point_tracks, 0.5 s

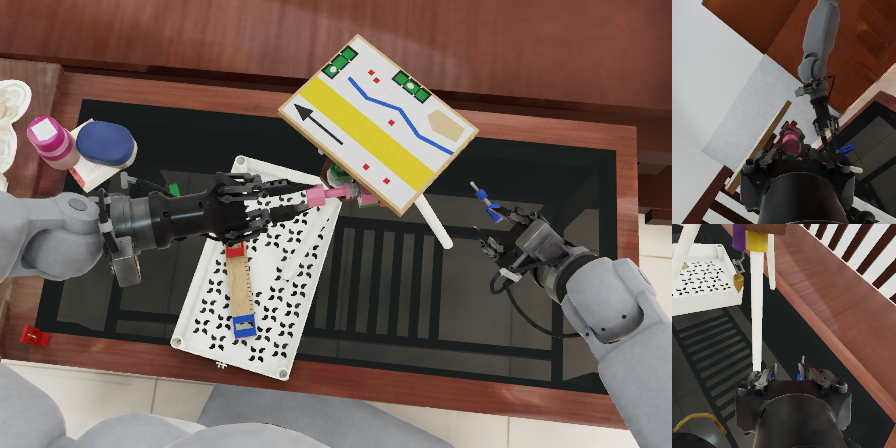R 228 -6 1139, -31 -31 90, 65 -76 -5, 35. L -35 -34 928, 98 -16 14, 5 82 57, 26. Camera 1193, 0 -29 -96
0: (528.3, 247.3, 1.031)
1: (474.2, 234.0, 1.140)
2: (497.9, 206.5, 1.138)
10: (210.7, 212.1, 0.911)
11: (308.9, 211.9, 0.941)
12: (306.2, 180.9, 0.915)

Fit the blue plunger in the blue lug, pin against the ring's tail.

0: (542.7, 221.6, 1.084)
1: (492.4, 225.3, 1.197)
2: (520.0, 206.4, 1.205)
10: (210.8, 211.9, 0.911)
11: (308.2, 203.3, 0.934)
12: (307.0, 189.7, 0.922)
